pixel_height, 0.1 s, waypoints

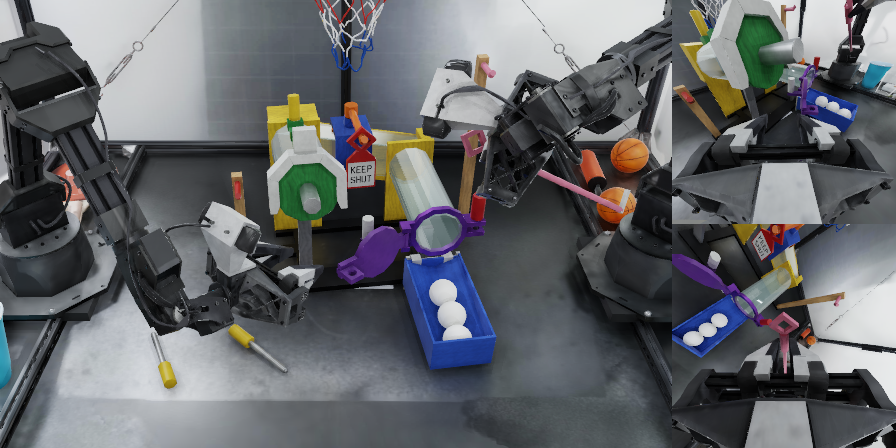R 207 451 775, -1 64 77, 34 -72 61, 15. L -48 599 737, 65 20 73, 74 1 -67, 50. Camera 729, 0 59 81, 100 0 0

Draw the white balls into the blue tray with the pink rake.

R493133281511519534485 L301262129500499500501
